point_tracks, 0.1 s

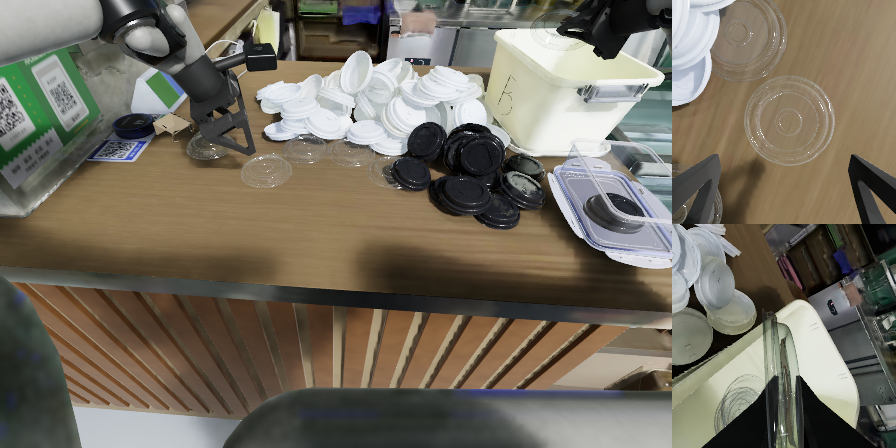R 382 -326 549, -28 -32 90, 48 -86 -16, 10. L -150 -149 547, 38 51 78, 29 73 -62, 82. Base. Camera 373, 1 -70 -72
0: (648.9, 7.4, 0.440)
1: (561.3, 35.6, 0.551)
2: (572.2, 18.0, 0.546)
10: (193.5, 70.7, 0.454)
11: (249.2, 152.2, 0.515)
12: (241.4, 117.3, 0.578)
base: (0.000, 0.000, 0.000)

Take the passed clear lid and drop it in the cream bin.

0: (653.2, 6.9, 0.447)
1: (568.3, 36.9, 0.561)
2: (579.2, 20.8, 0.556)
10: (196.1, 79.7, 0.462)
11: (249.7, 158.9, 0.526)
12: (239.9, 123.6, 0.589)
